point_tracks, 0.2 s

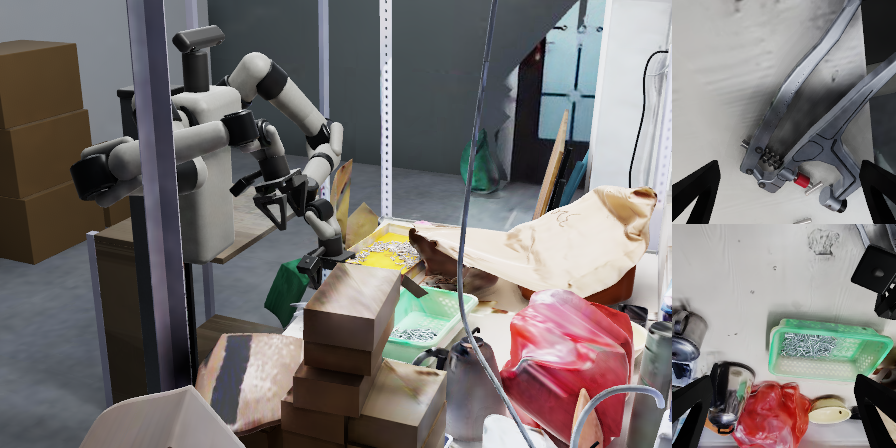R -95 -13 1614, 29 93 22, 35 -31 88, 90. L -7 155 1852, 6 95 30, -82 -13 56, 89. Camera 828, 0 -94 -34
0: (273.1, 163.5, 1.587)
1: (279.8, 226.3, 1.565)
2: (301.0, 210.2, 1.662)
10: (330.1, 241.2, 1.816)
11: (315.1, 284.6, 1.883)
12: (352.1, 292.5, 1.821)

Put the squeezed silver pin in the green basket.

10: (331.3, 237.8, 1.824)
11: (323.9, 281.3, 1.884)
12: (343.4, 288.1, 1.840)
